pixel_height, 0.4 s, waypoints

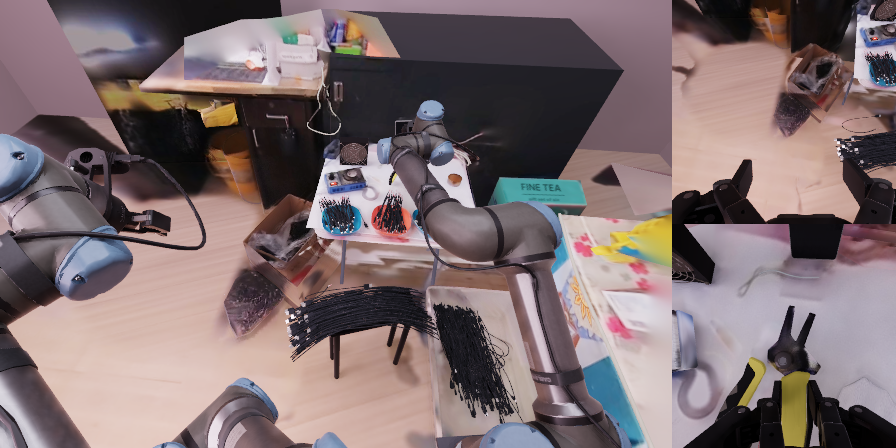R 277 829 1037, -2 96 28, 100 0 7, 29. L -374 495 434, -5 87 49, 100 1 7, 88. Camera 921, 0 74 68, 100 0 0

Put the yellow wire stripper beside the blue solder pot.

R401180027500502500471
